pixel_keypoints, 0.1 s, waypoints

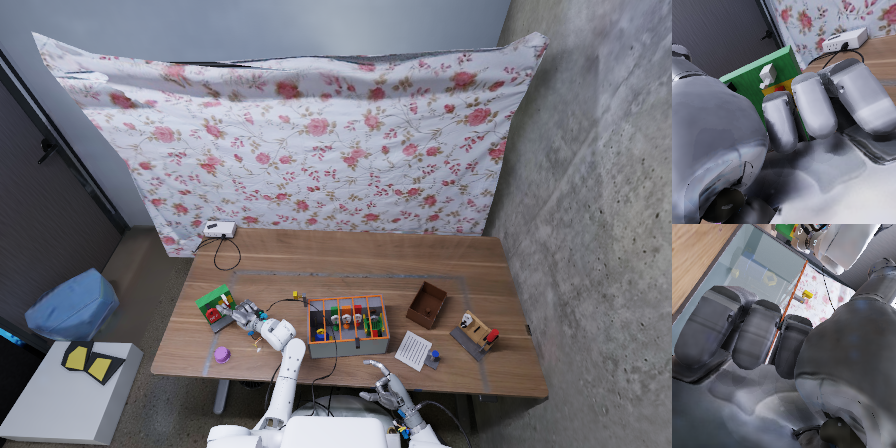R 91 511 1116, -99 -10 12, -16 66 -73, 91, tips -66 -111 234, -62 -218 233, -22 -137 133, -3 -139 130, 16 -145 125. L -418 295 1279, -65 -76 3, -12 15 98, 90, tips -88 113 220, -90 220 218, -35 144 124, -15 144 123, 4 153 118. Camera 1332, -2 -65 -76

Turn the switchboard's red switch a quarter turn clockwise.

R565743499529707503526763496t500500500i500501500m500500500 L407656498391616502384621493t500500500i500499500m500500500
